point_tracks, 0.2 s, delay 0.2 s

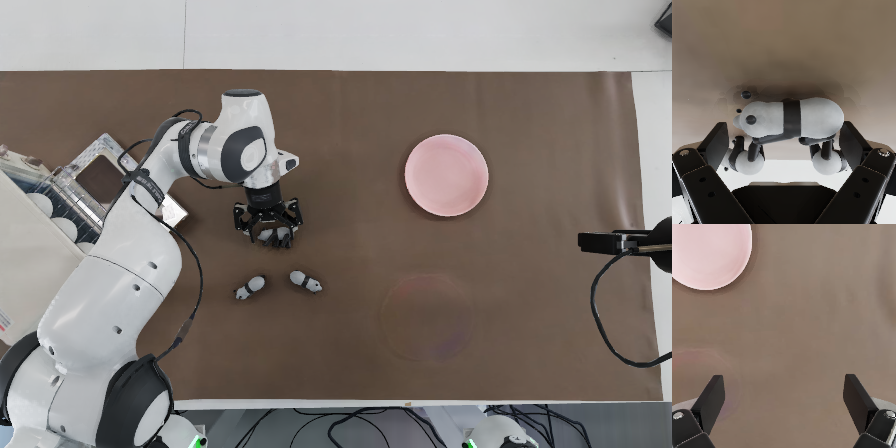R 427 23 571, 1 -2 100, 100 -2 -1, 88. L -148 37 860, 5 79 62, 100 -8 2, 88. Camera 879, 0 -11 -99
0: (680.3, 244.8, 0.451)
1: (573.6, 239.7, 0.571)
2: (643.1, 238.3, 0.571)
10: (264.6, 197.6, 0.786)
11: (296.3, 237.9, 0.861)
12: (250.4, 241.7, 0.859)

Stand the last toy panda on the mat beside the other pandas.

0: (680.3, 244.8, 0.451)
1: (573.6, 239.7, 0.571)
2: (643.1, 238.2, 0.571)
10: (266.2, 198.1, 0.799)
11: (297.8, 237.0, 0.875)
12: (252.6, 241.2, 0.873)
